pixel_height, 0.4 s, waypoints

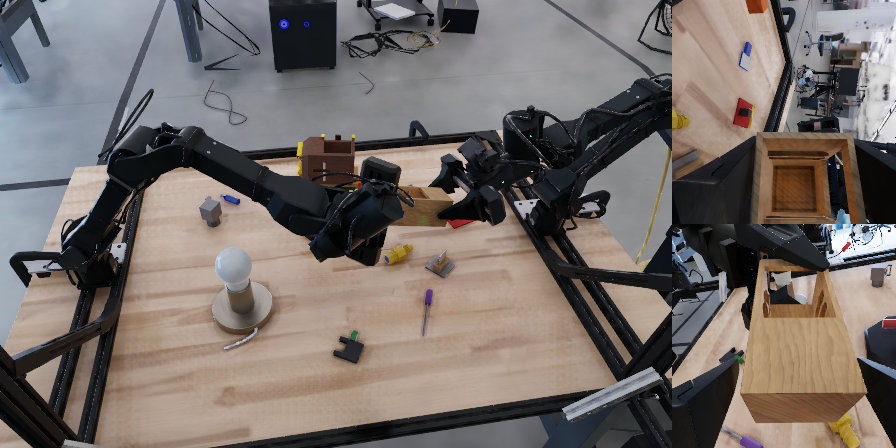R 179 560 644, -91 30 -30, -24 21 95, 74. L 96 549 641, 51 30 81, 17 -95 25, 53. Camera 726, 0 69 73, 100 0 0

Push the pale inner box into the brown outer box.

R434205164500500501438 L389201177500500500459
